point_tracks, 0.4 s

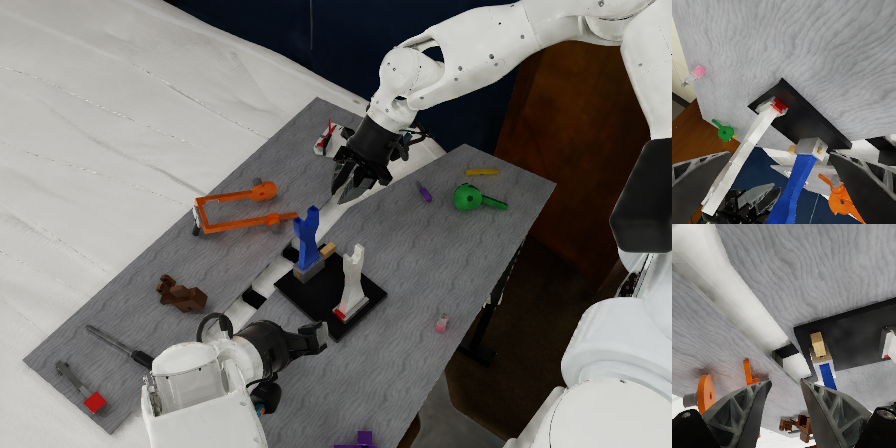R 2 -59 1046, -49 73 47, 45 67 -59, 31. L -59 157 881, 41 -14 90, -89 18 43, 80. Camera 1038, 0 -63 -78
0: (371.0, 139.3, 0.990)
1: (330.8, 183.1, 1.061)
2: (343.3, 201.0, 1.031)
10: (256.6, 352.8, 0.773)
11: (270.6, 329.1, 0.902)
12: (326.4, 322.6, 0.860)

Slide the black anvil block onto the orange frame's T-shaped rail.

0: (315.1, 147.6, 0.967)
1: (275.6, 180.3, 1.051)
2: (287.8, 205.7, 1.025)
10: (253.4, 395.9, 0.739)
11: (265.6, 359.3, 0.869)
12: (309.4, 327.1, 0.821)
